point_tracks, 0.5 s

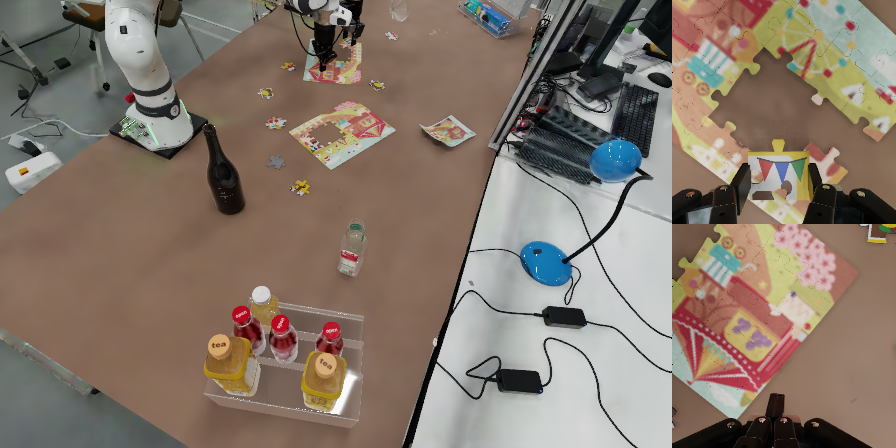R -50 -597 1373, -7 56 83, 59 69 -41, 0. L 56 -788 1541, -9 55 83, -61 -69 39, 51. Camera 873, 6 -56 -82
0: (324.1, 36.1, 1.274)
1: (321.2, 65.9, 1.377)
2: (324.3, 68.6, 1.369)
10: (352.7, 10.3, 1.442)
11: (344.0, 35.6, 1.555)
12: (354.5, 43.7, 1.527)

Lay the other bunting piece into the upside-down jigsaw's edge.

10: (338.2, 6.0, 1.473)
11: (336.6, 31.7, 1.589)
12: (336.0, 39.0, 1.553)
